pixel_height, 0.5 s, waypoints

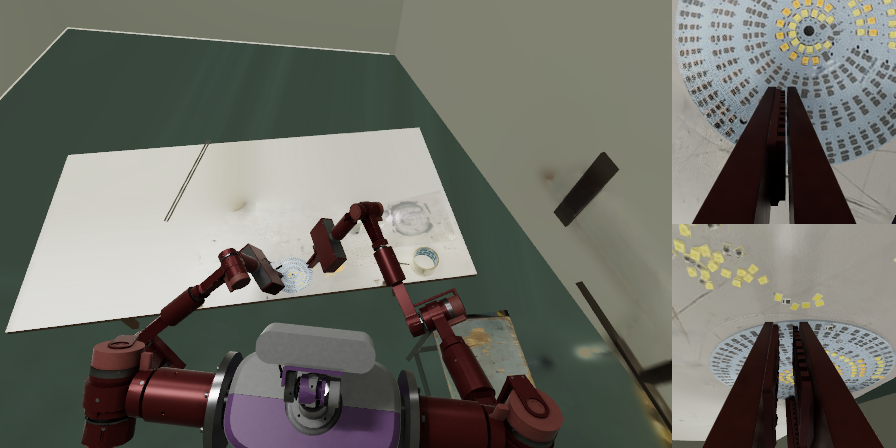R -53 1149 607, -48 86 -14, 31 1 -95, 6. L -162 1154 560, 35 90 24, 57 0 -82, 0. Camera 1171, 2 83 56, 100 -3 0

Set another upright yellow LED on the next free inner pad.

R313266016499499500499 L279276018500500500500
